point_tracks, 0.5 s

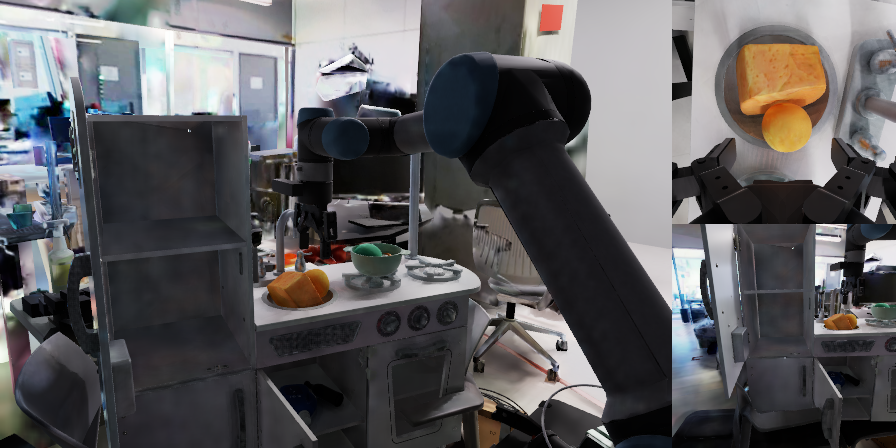R -48 59 1078, -2 98 21, -54 -19 82, 85. Camera 642, 0 -98 -21
0: (314.7, 196.3, 1.052)
1: (326.7, 256.7, 1.035)
2: (302.5, 245.6, 1.121)

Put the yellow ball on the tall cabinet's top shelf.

0: (314.1, 199.0, 1.058)
1: (326.8, 258.9, 1.040)
2: (302.4, 248.1, 1.126)
